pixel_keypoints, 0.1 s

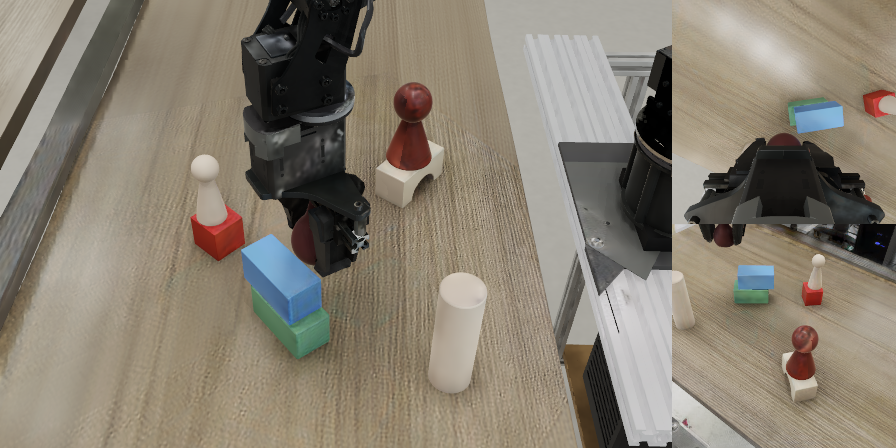R -10 4 483, 0 73 68, -48 -60 65, 31. Camera 460, 0 -72 -69

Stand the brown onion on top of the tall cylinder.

R532234467544531483509469469
